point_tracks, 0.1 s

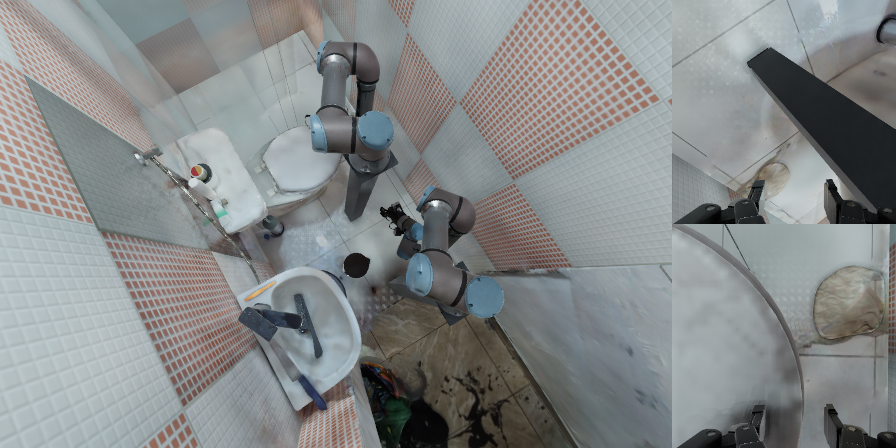R 1 -501 1877, -1 16 99, 86 -50 9, 50. L 278 -84 1811, -41 -42 81, -89 -1 -45, 50. Camera 2267, 0 -16 -99
0: (336.3, 128.3, 1.759)
1: (331.0, 140.6, 1.874)
2: (341.3, 134.8, 1.880)
10: (397.7, 217.6, 1.714)
11: (380.5, 208.8, 1.795)
12: (390.8, 209.2, 1.827)

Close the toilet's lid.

0: (336.3, 128.5, 1.763)
1: (331.1, 140.7, 1.879)
2: (341.4, 135.0, 1.885)
10: (397.7, 217.6, 1.714)
11: (380.5, 208.8, 1.796)
12: (390.7, 209.2, 1.827)
